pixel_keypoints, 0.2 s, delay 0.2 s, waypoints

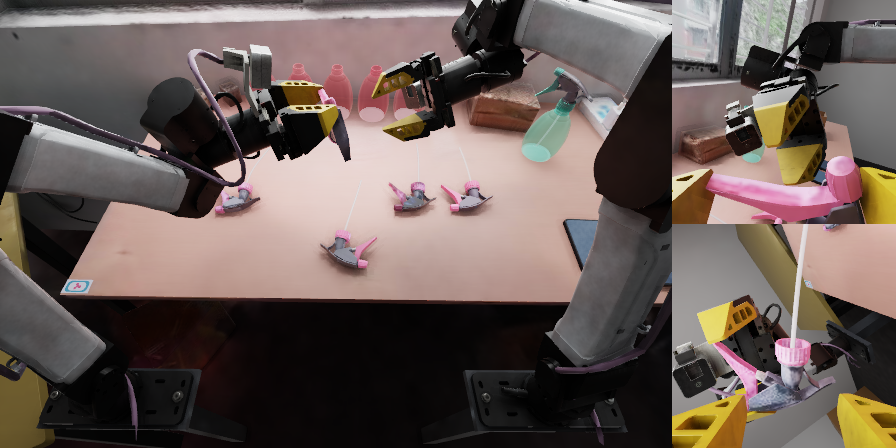R 74 -170 500, -93 32 19, 37 82 44, 47. L -19 -170 465, 93 -37 0, 25 64 -73, 71. Camera 558, 0 -59 -81

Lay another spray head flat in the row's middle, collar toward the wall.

R604303510520319512533377507 L408367497491330534483310470
